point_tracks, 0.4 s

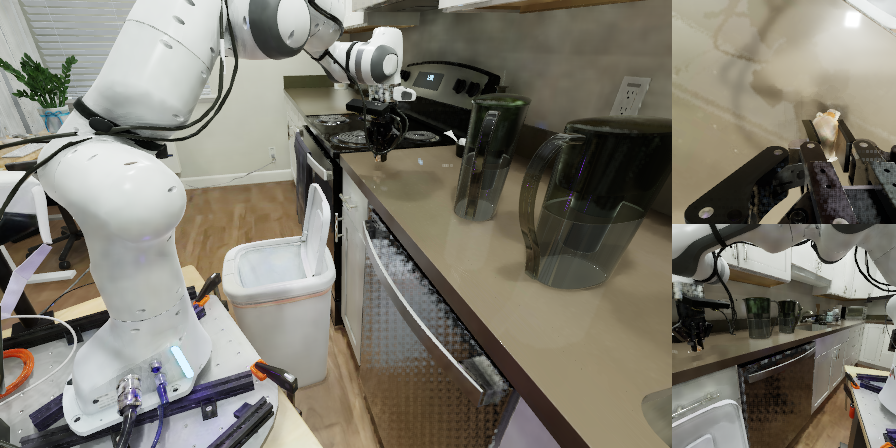R 142 -212 1025, 1 87 50, -69 -36 63, 18. Camera 349, 0 -88 -48
0: (383.2, 117.7, 0.965)
1: (385.6, 158.2, 1.013)
2: (376.2, 155.4, 1.038)

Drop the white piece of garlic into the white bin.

0: (380.0, 102.8, 0.940)
1: (379.9, 144.7, 0.992)
2: (374.9, 143.4, 1.004)
